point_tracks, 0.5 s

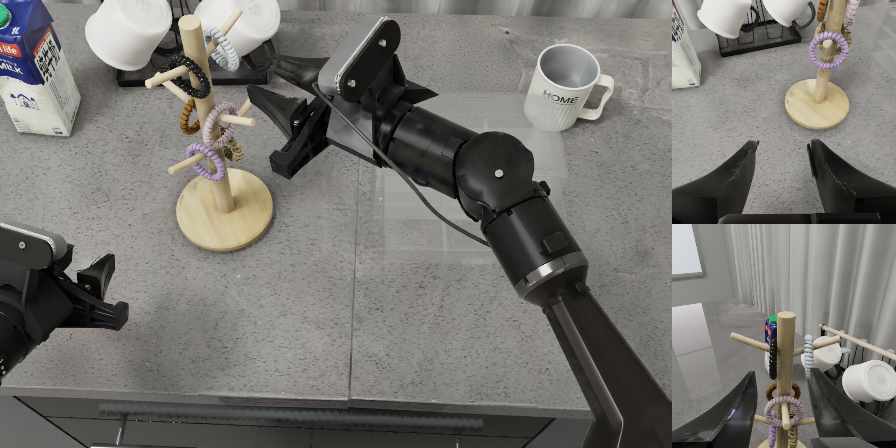R -54 -131 626, -82 -44 36, 56 -71 42, 39. L -255 39 700, 20 -44 88, 97 24 -11, 34. Camera 793, 0 -50 -87
0: (389.3, 131.7, 0.583)
1: (257.2, 100.8, 0.614)
2: (296.2, 60.2, 0.638)
10: (13.2, 329.7, 0.595)
11: (110.7, 268.9, 0.697)
12: (61.2, 256.0, 0.703)

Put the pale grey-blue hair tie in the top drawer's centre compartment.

0: (340.0, 97.0, 0.628)
1: (222.1, 62.7, 0.660)
2: (261.5, 27.0, 0.682)
10: (13.1, 329.8, 0.595)
11: (110.5, 269.0, 0.697)
12: (61.0, 256.1, 0.703)
